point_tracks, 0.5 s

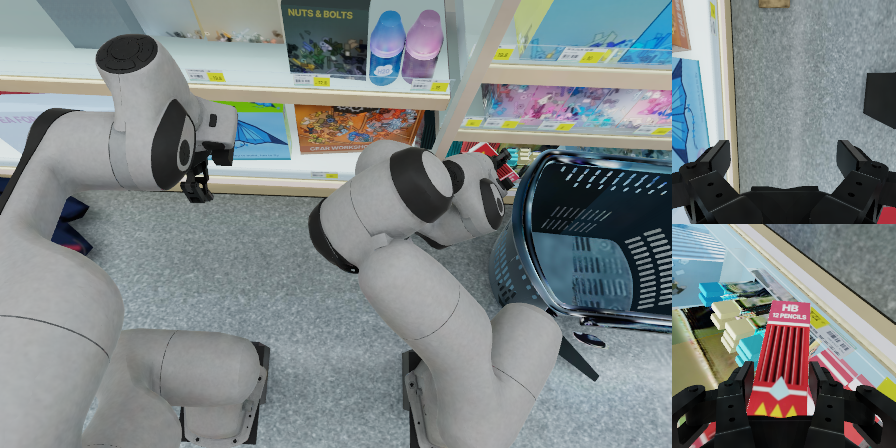R 411 -150 1125, 58 -18 80, -62 54 57, 44. L -233 -92 803, 1 32 95, -3 95 -31, 85. Camera 1114, 1 -34 -94
0: (480.0, 170.0, 1.030)
1: (504.6, 158.7, 1.107)
2: (484.2, 173.7, 1.144)
10: (188.5, 142.3, 0.689)
11: (206.8, 200.6, 0.786)
12: (213.9, 149.0, 0.820)

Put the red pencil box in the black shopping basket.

0: (477.8, 177.0, 1.020)
1: (499.7, 164.1, 1.099)
2: (493.2, 170.6, 1.114)
